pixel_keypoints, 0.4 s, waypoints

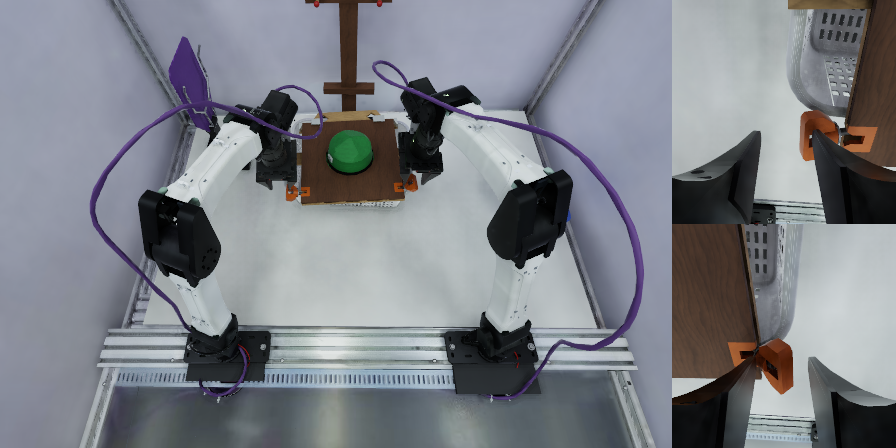R 193 -114 833, 0 23 97, 100 -1 1, 42. L -141 -102 843, -3 15 99, 100 -2 4, 42. Camera 842, -4 -47 -88

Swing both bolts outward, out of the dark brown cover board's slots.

R597412517571441516599439514 L433418512458444506430445511
